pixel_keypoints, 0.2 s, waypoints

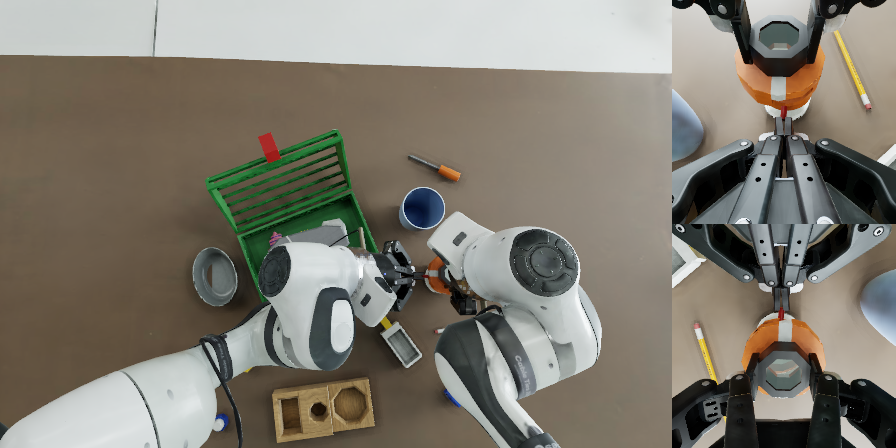R 207 89 782, -2 15 99, -2 -99 15, 43. L 153 100 830, 69 11 71, 1 99 -15, 4. Camera 875, 2 -15 -99

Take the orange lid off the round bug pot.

R636572497615586501614568494 L540576500579585501579571499
